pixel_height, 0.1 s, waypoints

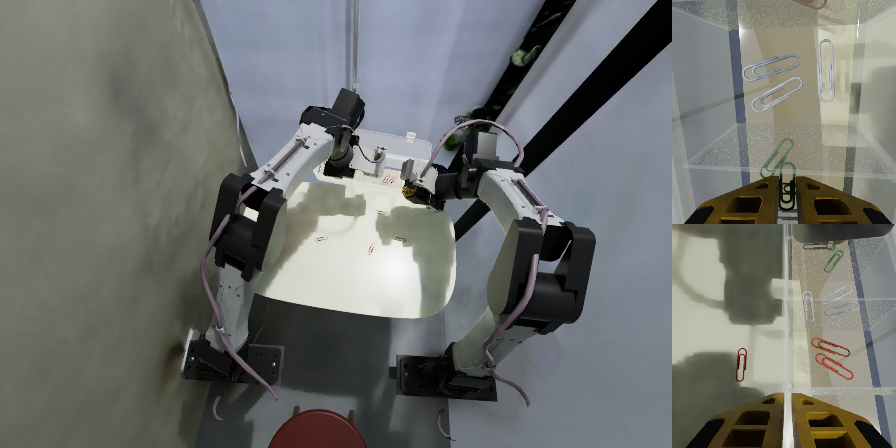R 176 723 384, -68 68 28, 21 -18 96, 2. L 41 740 457, 26 94 23, -21 29 -93, 7. Camera 817, 1 92 38, 100 -1 0

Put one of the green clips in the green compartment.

R407190093499500500498 L350168077500499500507
